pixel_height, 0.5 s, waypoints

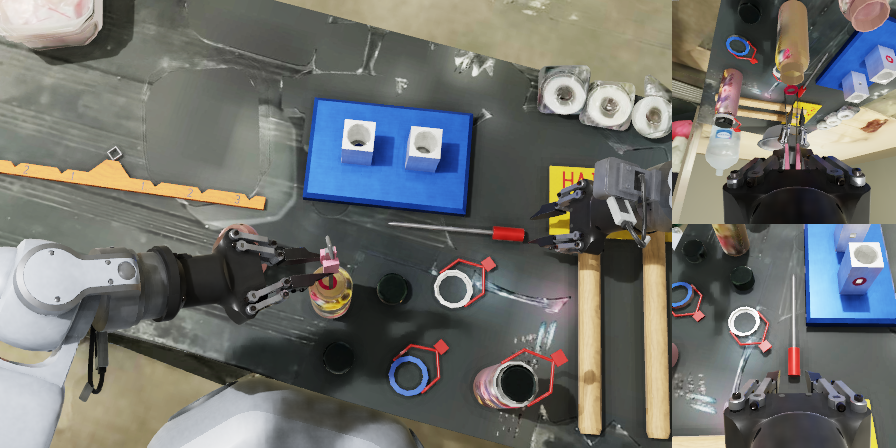R 268 1071 235, -43 90 4, 10 1 99, 32. L -14 859 148, 82 54 19, -24 4 97, 17. Camera 1134, 0 98 22, 100 0 0

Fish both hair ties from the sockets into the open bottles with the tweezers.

R536230062500500500501 L324266273501499499483
